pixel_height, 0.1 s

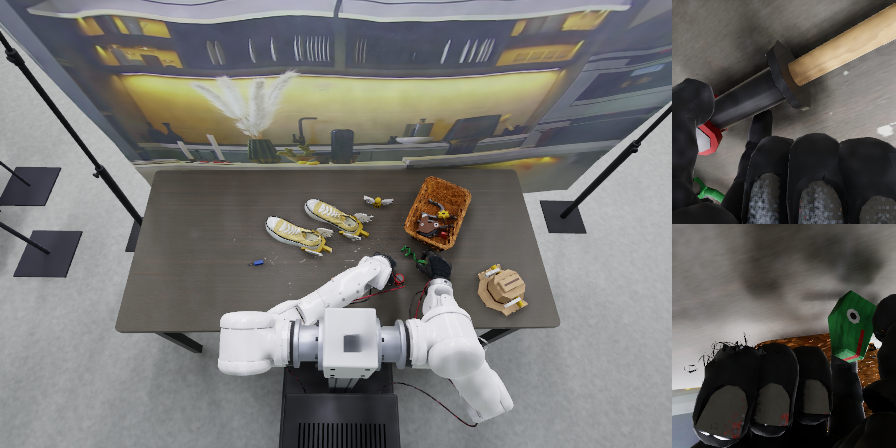R 346 1323 541, -61 60 51, -63 1 -78, 22, tips 6 -141 201, 6 -166 193, 2 -128 109, 15 -127 98, 24 -125 89. L 213 1323 467, 37 81 -45, -3 50 87, 35, tips -19 137 193, -10 176 189, -18 123 105, -6 123 92, 0 126 80. Camera 1347, 1 88 47, 100 -2 0

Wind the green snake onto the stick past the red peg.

R421261024500500500478t508493496i504508495l500500500 L387280020500500500465t509509495i506489494r500500500l500500500
